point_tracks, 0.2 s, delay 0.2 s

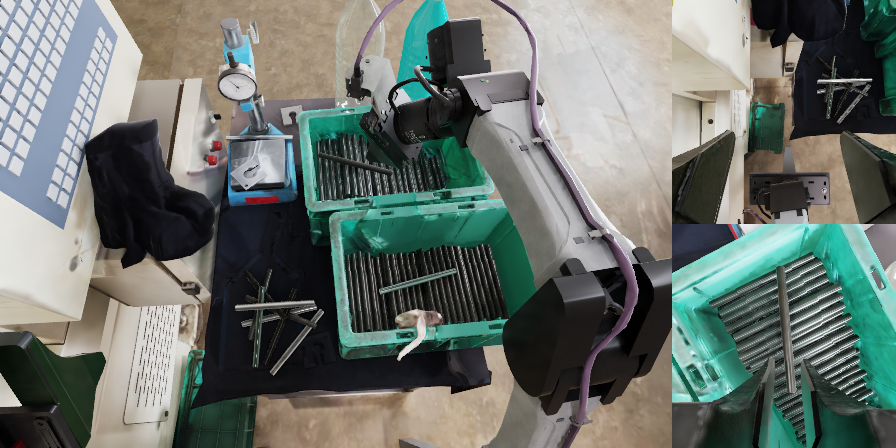R 61 -122 634, -67 -1 74, 39 -86 34, 21. L -246 114 318, -4 -47 88, 100 -4 2, 87. Camera 706, 0 -44 -90
0: (437.4, 137.5, 0.544)
1: (369.2, 159.3, 0.627)
2: (378.3, 139.2, 0.641)
10: (-108.1, 537.9, 0.212)
11: (100.8, 361.4, 0.319)
12: (-32.5, 367.0, 0.317)

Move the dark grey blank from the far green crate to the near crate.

0: (423.4, 133.9, 0.570)
1: (356.9, 158.3, 0.645)
2: (363.7, 138.5, 0.660)
10: (-108.2, 538.0, 0.212)
11: (100.7, 361.4, 0.319)
12: (-32.6, 367.0, 0.317)
